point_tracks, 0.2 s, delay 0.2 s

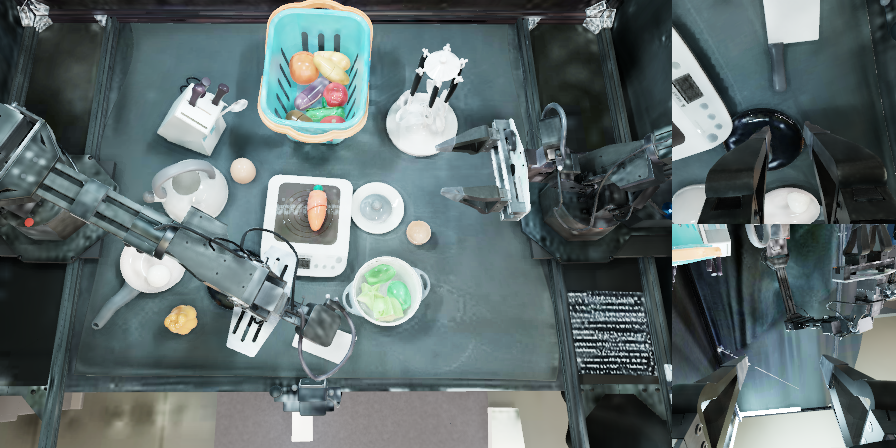R 161 -81 714, -99 -2 -14, 4 92 -39, 64. L -113 129 776, -3 30 95, -37 88 -29, 27. Camera 865, 1 -30 -95
0: (523.5, 171.0, 0.731)
1: (442.7, 143.6, 0.730)
2: (449.9, 194.1, 0.698)
10: (255.4, 293.0, 0.661)
11: (258.7, 319.2, 0.769)
12: (270.7, 291.6, 0.782)

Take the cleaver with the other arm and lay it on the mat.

done
